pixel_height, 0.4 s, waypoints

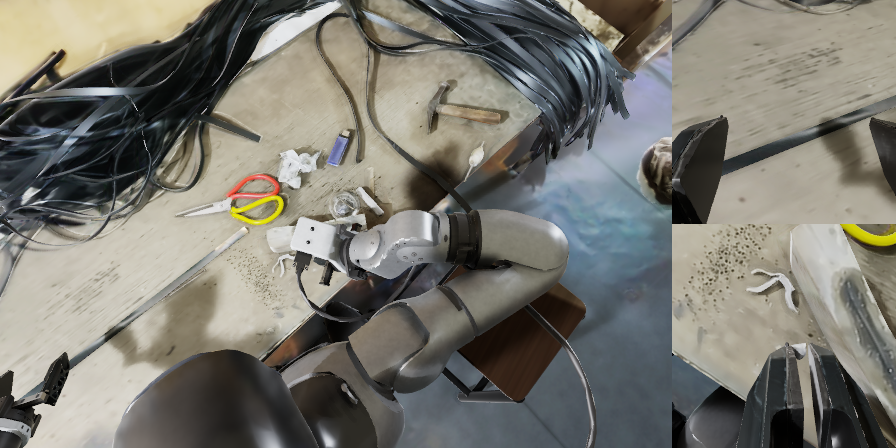R -31 633 130, -54 83 14, 27 1 96, 7. L -439 595 -46, -19 62 76, 95 -9 31, 80. Camera 711, 0 96 28, 100 0 0

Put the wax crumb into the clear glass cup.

R341207074485451500493 L035369116
